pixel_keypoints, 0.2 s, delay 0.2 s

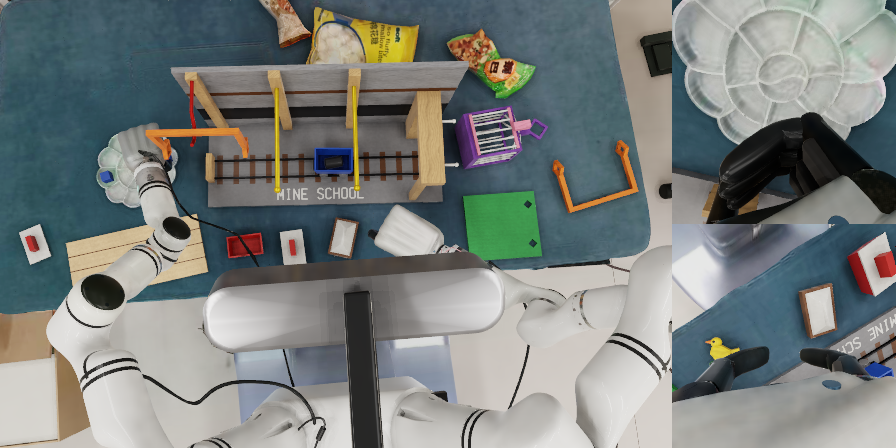R 99 31 1021, -23 10 97, -87 -46 -16, 29, tips 1 100 119, -13 126 147, -18 70 92, -34 75 80, -51 77 69. L -363 -144 1142, 16 9 98, -35 -92 14, 19, tips -2 99 115, 17 119 145, 20 69 88, 37 74 78, 53 78 69. Camera 1127, 0 -15 -99

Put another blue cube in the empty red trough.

R574517500563534500540515500i500500500 L300377488328391488331404490i500500500
